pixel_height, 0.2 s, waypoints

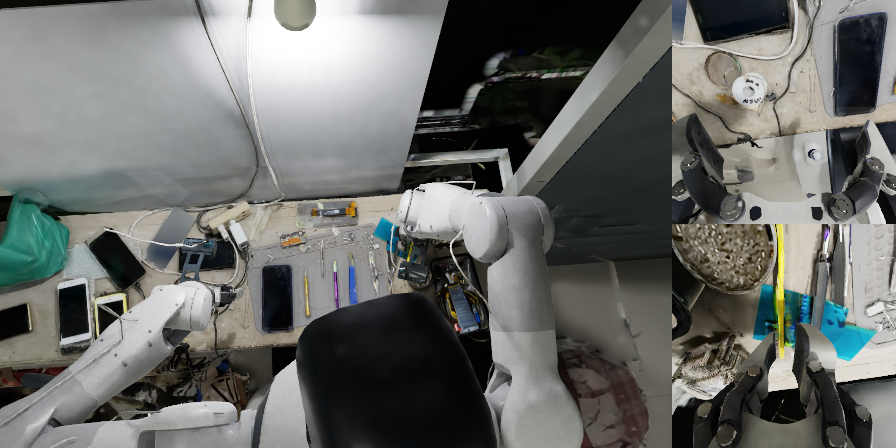R 181 1333 404, 0 100 0, -97 0 23, 15. L -282 1213 259, 2 94 34, 100 0 -6, 126. Camera 1364, -1 95 32, 100 1 0

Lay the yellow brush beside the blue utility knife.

R411245018500500500499 L214290152500500500501
